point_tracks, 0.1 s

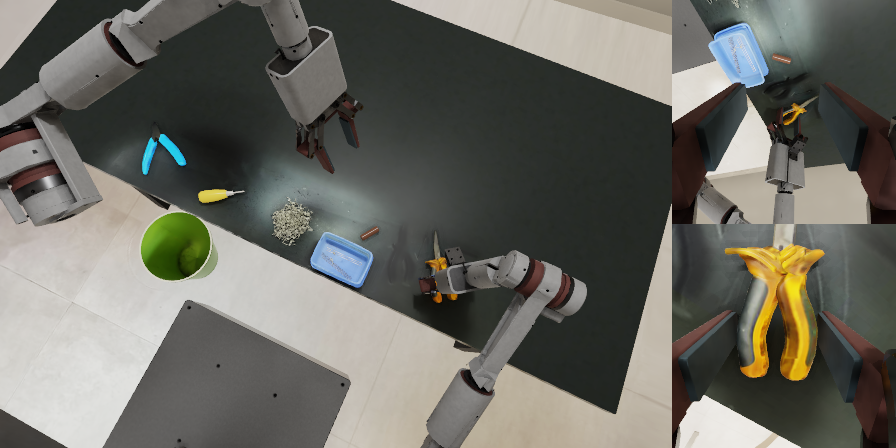R 214 116 817, -2 19 98, 98 -18 5, 55. L 7 -111 639, 27 50 82, 67 -71 21, 50. Camera 831, 0 -27 -96
0: (461.6, 278.5, 0.699)
1: (424.3, 285.3, 0.815)
2: (460.3, 278.5, 0.819)
10: (316.6, 95.0, 0.540)
11: (355.0, 138.3, 0.646)
12: (325.0, 168.4, 0.631)

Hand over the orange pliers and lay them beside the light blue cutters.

0: (465.8, 276.2, 0.675)
1: (436.8, 281.8, 0.792)
2: (453.8, 278.5, 0.793)
10: (316.6, 95.1, 0.540)
11: (355.4, 138.0, 0.646)
12: (324.5, 168.9, 0.631)
